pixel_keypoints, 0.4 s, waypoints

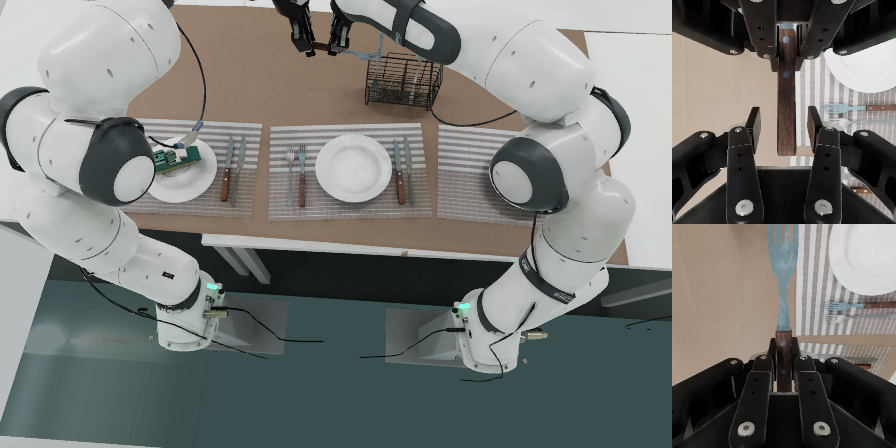R -8 -412 942, -27 31 91, 0 95 -33, 14. L -61 -416 935, 24 34 91, 1 94 -35, 42. Camera 1022, 1 -35 -94

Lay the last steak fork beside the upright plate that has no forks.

R548196508529250505531261510 L439155473459235480457207477
